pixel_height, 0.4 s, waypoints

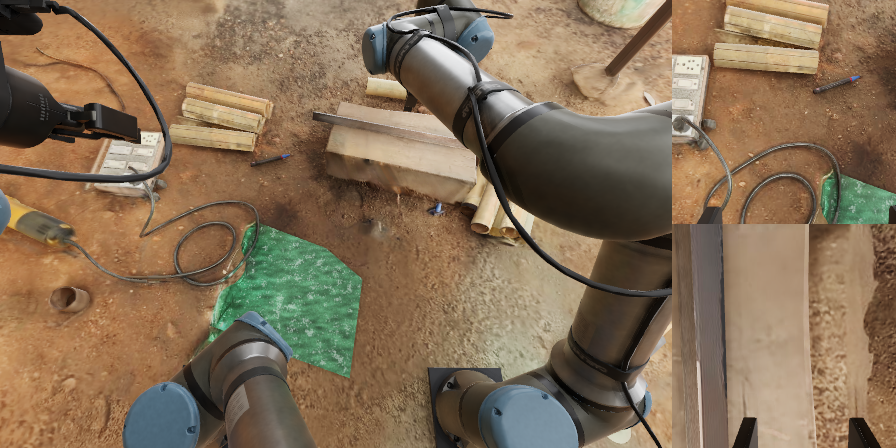R 204 612 651, 1 100 8, 22 -8 97, 53. L -320 336 286, -1 88 48, 100 1 0, 87. Camera 818, 0 91 41, 100 0 0

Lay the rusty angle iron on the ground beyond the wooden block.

R408121201497502500494 L106136482
